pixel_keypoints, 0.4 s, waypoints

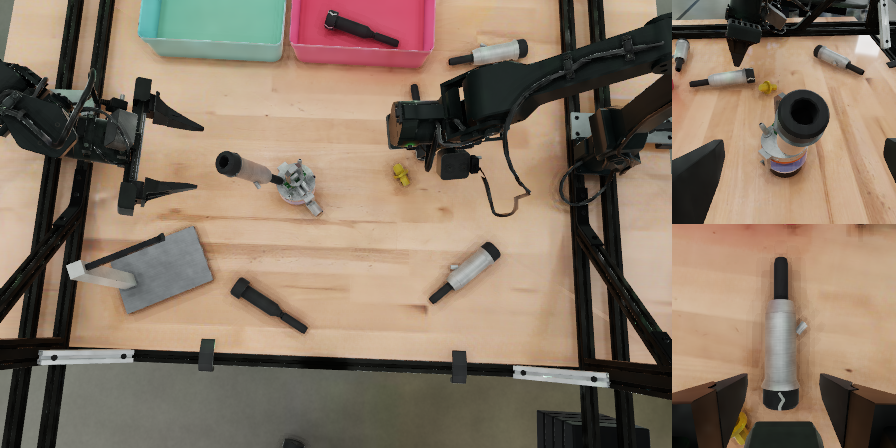R 160 -156 866, -10 -9 99, 99 -10 9, 51. L -202 -94 725, 92 13 36, -6 98 -19, 79. Camera 884, 0 -20 -98

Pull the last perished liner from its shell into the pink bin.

R609353561566365552608360553 L264376500353453499360348500
